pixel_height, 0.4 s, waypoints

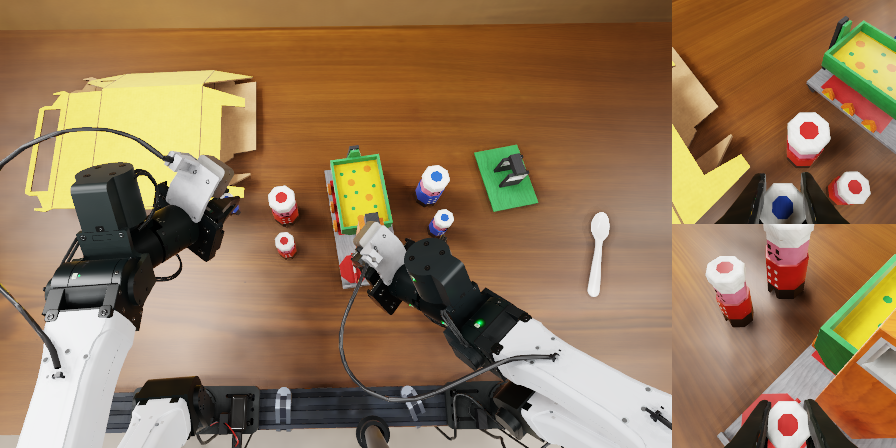R 43 694 167, -62 61 50, 62 -2 79, 19. L -155 597 231, 47 62 63, 80 0 -60, 19. Camera 791, 0 95 31, 100 0 0

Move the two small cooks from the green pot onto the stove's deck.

R359261092498498500487 L227199194500500500488
